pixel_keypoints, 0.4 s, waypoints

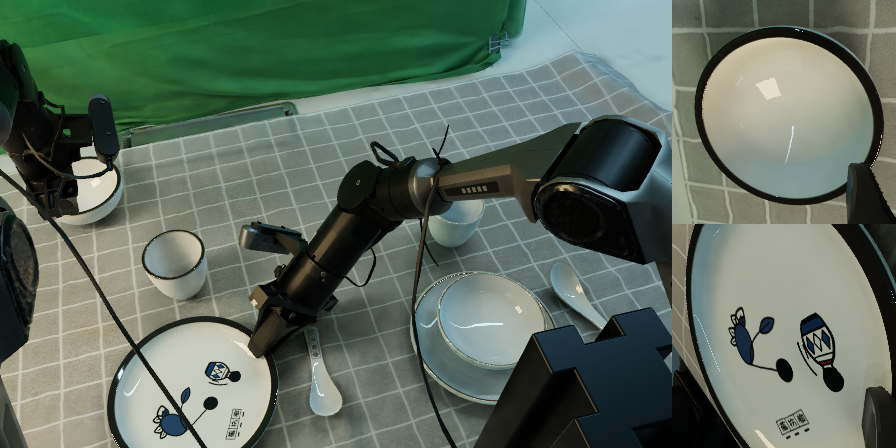R -86 141 703, -58 78 23, 51 13 85, 9. L -341 -39 753, -7 46 88, 28 86 -43, 33. Camera 661, 0 -63 -77

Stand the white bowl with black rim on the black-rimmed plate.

R485562500415678490439677509 L208398546244499541240453538
